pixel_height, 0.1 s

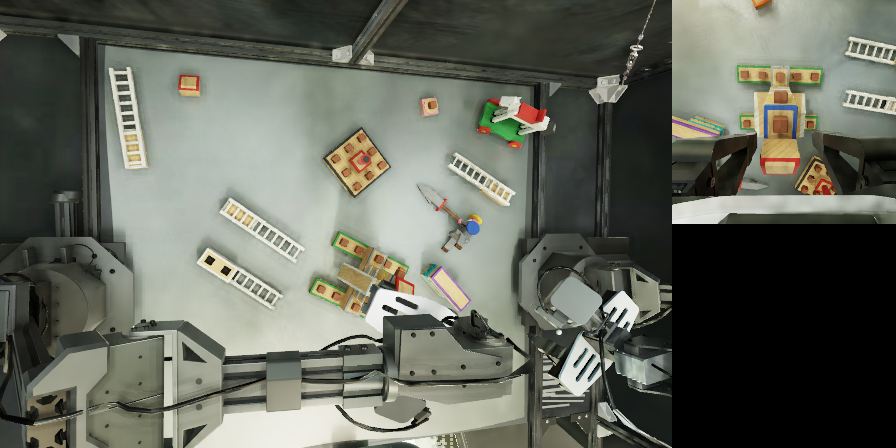R 465 512 -182, -2 100 -1, -68 -2 -73, 43. L 217 525 -132, -3 100 1, -90 -3 43, 49. Camera 711, 24 97 -4, 97 -24 0

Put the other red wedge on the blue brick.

R543325199500500500501 L391319229500478496501
